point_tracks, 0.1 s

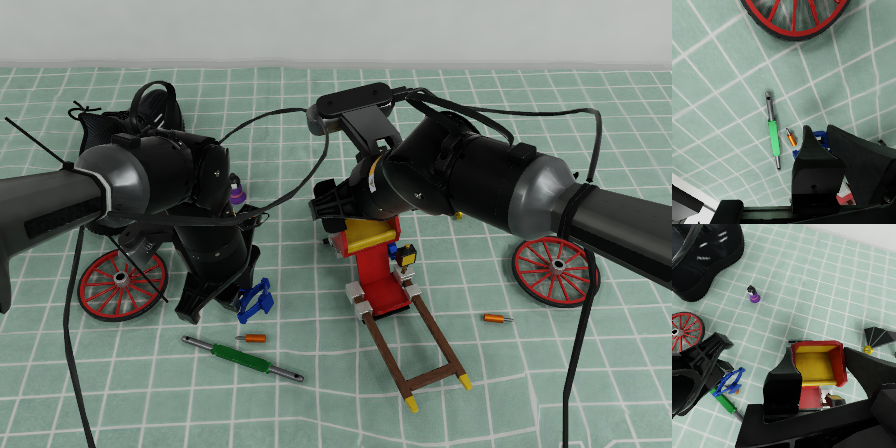R 28 -26 621, -22 11 97, 93 -26 25, 72. L -118 81 620, 6 60 80, 39 -75 54, 21. Camera 577, 1 -63 -77
0: (393.0, 182.8, 0.505)
1: (322.5, 212.0, 0.609)
2: (395.0, 192.3, 0.632)
10: (209.3, 232.9, 0.524)
11: (243.3, 279.1, 0.631)
12: (226.3, 307.6, 0.609)

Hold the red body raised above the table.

0: (430.8, 158.4, 0.475)
1: (354.6, 185.8, 0.577)
2: (396.6, 180.9, 0.596)
10: (210.6, 229.5, 0.519)
11: (245.4, 281.0, 0.621)
12: (237.8, 295.6, 0.611)
